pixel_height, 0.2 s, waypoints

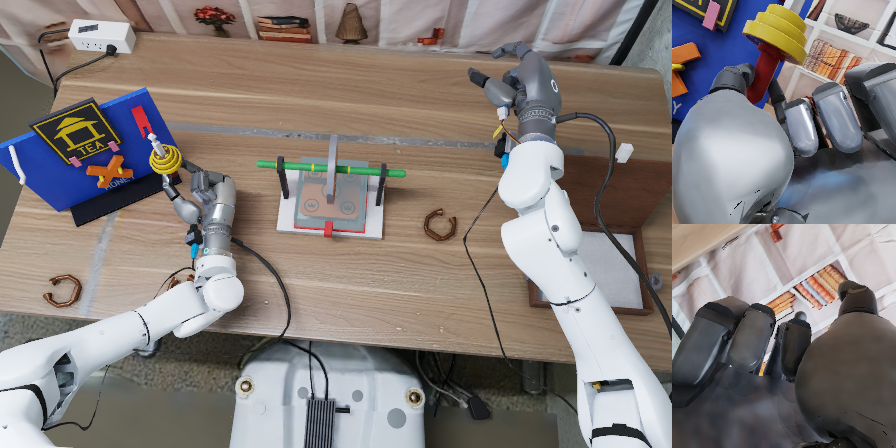R 253 706 587, -47 62 63, -80 2 -60, 42, tips -64 -138 232, -63 -193 232, -28 -136 138, -7 -141 132, 7 -153 121. L -331 912 505, -74 -46 49, 56 1 83, 15, tips -61 155 218, -62 181 219, -32 148 126, -15 158 120, 5 161 111. Camera 1036, 0 92 39, 100 0 0

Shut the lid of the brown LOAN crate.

R520082312500519503499 L167169120500498500485t500500500
